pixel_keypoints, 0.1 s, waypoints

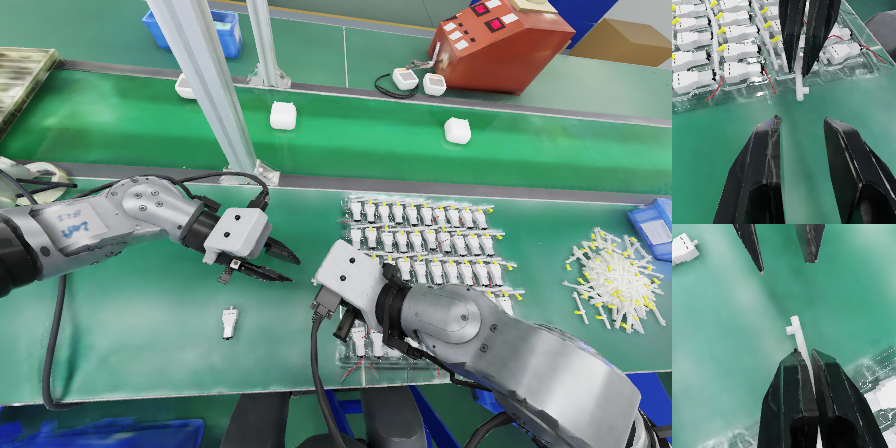R -8 91 300, -64 3 76, 47 -77 43, 5. L -67 66 292, 77 48 41, -28 84 -46, 22. Camera 377, 7 -45 -89

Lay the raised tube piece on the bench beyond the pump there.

R567626499492601503498582497 L380518522457592523466554515
